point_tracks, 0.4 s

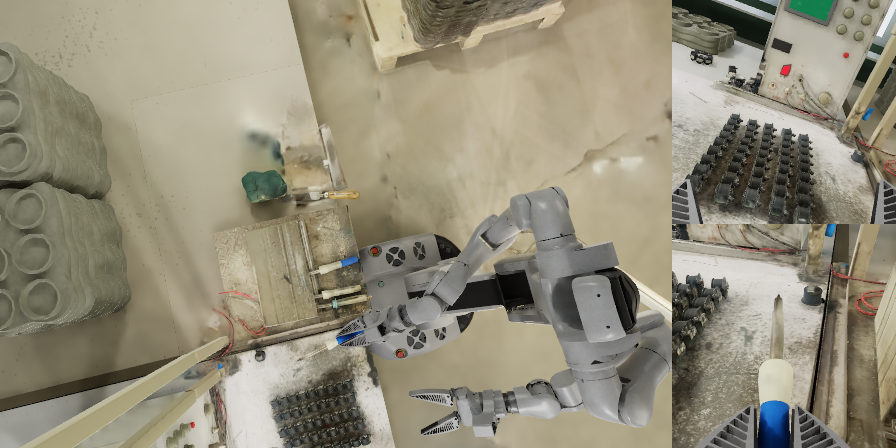R 21 367 1350, -75 42 52, -44 -89 9, 23. L 235 541 1210, -93 24 28, -30 -93 -22, 119. Camera 1444, 2 -11 -99
0: (372.2, 327.8, 1.288)
1: (345.5, 345.1, 1.348)
2: (339.6, 332.7, 1.352)
10: (460.8, 408.5, 1.176)
11: (411.9, 393.0, 1.194)
12: (424.6, 433.1, 1.225)

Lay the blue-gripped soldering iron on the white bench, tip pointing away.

0: (361.9, 338.5, 1.299)
1: (334.4, 350.2, 1.364)
2: (331.9, 344.4, 1.366)
